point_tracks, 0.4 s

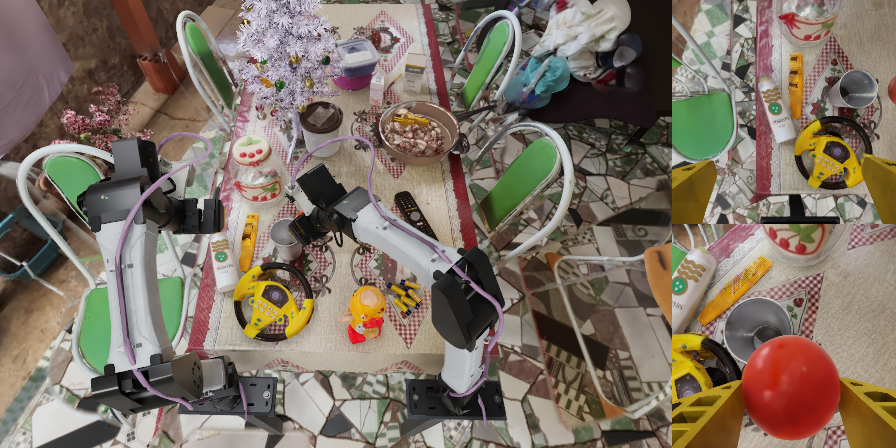R -61 -4 910, -38 8 92, 72 -60 35, 59. L -284 -10 760, 3 8 100, 100 -2 -3, 94. Camera 945, -1 -53 -85
0: (328.3, 216.9, 0.800)
1: (296.8, 232.5, 0.897)
2: (322.3, 212.1, 0.924)
10: (160.1, 212.2, 0.641)
11: (218.8, 218.2, 0.759)
12: (160.4, 219.7, 0.762)

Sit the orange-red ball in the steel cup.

0: (322.8, 224.3, 0.772)
1: (291.3, 240.8, 0.868)
2: (316.1, 220.0, 0.896)
10: (160.1, 212.2, 0.641)
11: (218.8, 218.2, 0.759)
12: (160.3, 219.7, 0.762)
